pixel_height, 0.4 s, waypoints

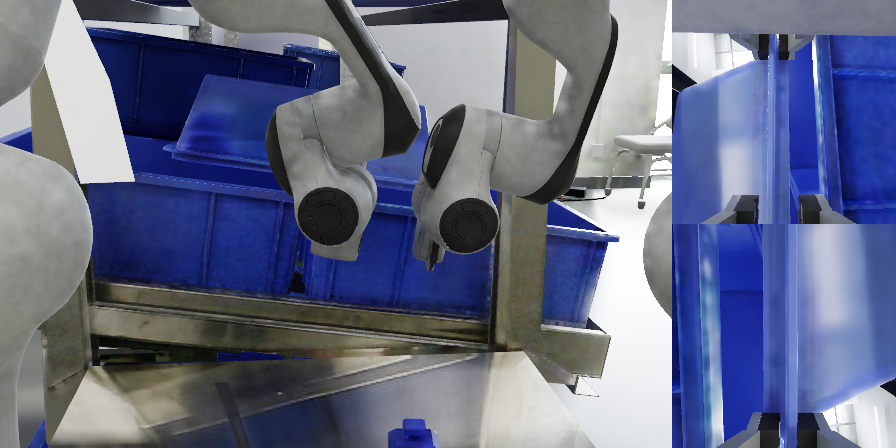R 144 232 1159, -4 3 100, 15 -99 4, 8. L 25 218 1122, 12 5 99, -16 99 -3, 23. Camera 451, 0 24 97, 100 0 0

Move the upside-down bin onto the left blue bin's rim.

R430187219500500500492 L353180237500500500501
